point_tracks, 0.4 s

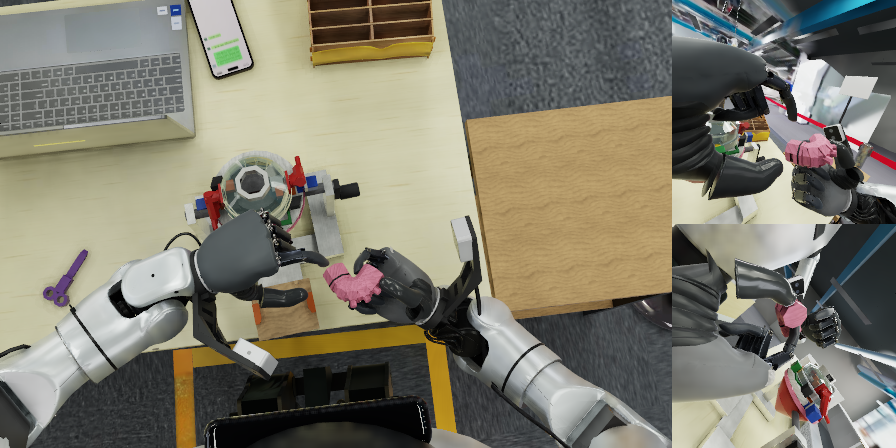R 47 66 974, -57 4 -82, -74 -46 49, 24, tips 66 97 113, 67 125 144, 46 91 76, 21 106 83, 1 113 79. L -33 64 955, 83 8 56, -45 68 58, 49, tips 61 -96 112, 59 -147 127, 32 -104 59, 13 -114 66, -8 -116 61. Camera 1233, 0 -20 -98
0: (420.1, 269.1, 1.073)
1: (387.8, 286.2, 0.963)
2: (360.5, 268.4, 0.985)
3: (0.066, 0.097, 0.113)
4: (0.067, 0.125, 0.144)
5: (0.046, 0.091, 0.076)
6: (0.021, 0.106, 0.083)
7: (0.001, 0.113, 0.079)
10: (219.4, 272.1, 0.888)
11: (297.3, 293.9, 0.975)
12: (321.8, 257.7, 0.935)
13: (0.061, -0.096, 0.112)
14: (0.059, -0.147, 0.127)
15: (0.032, -0.104, 0.059)
16: (0.013, -0.114, 0.066)
17: (-0.008, -0.116, 0.061)

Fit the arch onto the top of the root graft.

0: (411.4, 271.3, 1.076)
1: (375.0, 278.1, 0.969)
2: (362.7, 270.0, 0.979)
4: (0.067, 0.124, 0.144)
10: (219.3, 270.0, 0.891)
11: (295.5, 293.4, 0.979)
12: (321.8, 255.6, 0.937)
14: (0.058, -0.146, 0.126)
